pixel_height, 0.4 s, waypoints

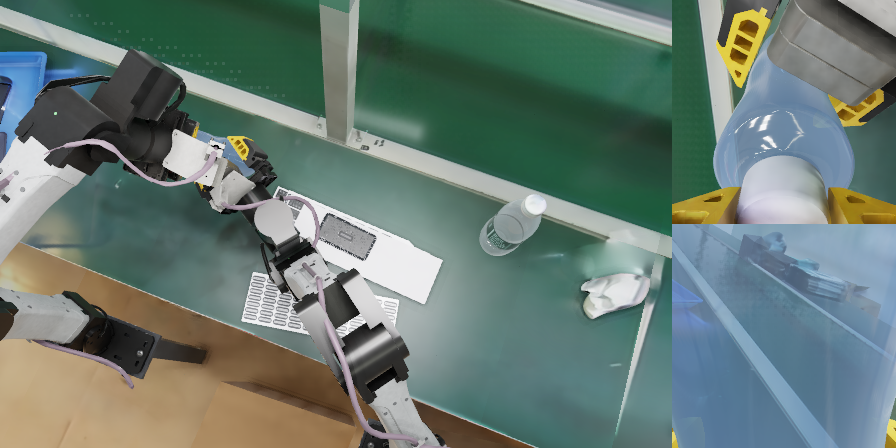R -196 888 367, -62 -6 79, 75 -34 56, 62. L -223 780 334, 22 93 29, -34 35 -87, 31. Camera 1031, 0 96 27, 100 0 0

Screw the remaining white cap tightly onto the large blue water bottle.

R218155145500499500489 L186147252504513503490
